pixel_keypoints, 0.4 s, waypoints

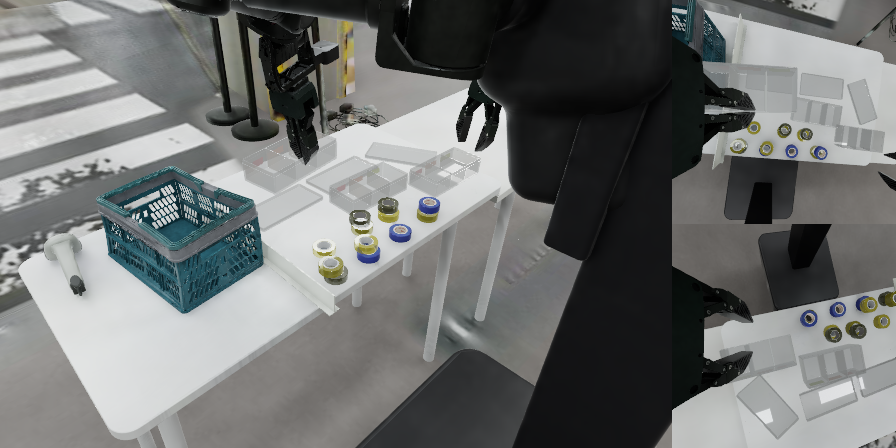R 359 -212 1297, -18 86 49, -49 -51 71, 59. L -64 -147 1059, 13 69 71, 78 37 -51, 2. Camera 709, 0 -82 -58

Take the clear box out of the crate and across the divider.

R648317500644392498622373502 L472403563484467556478463554
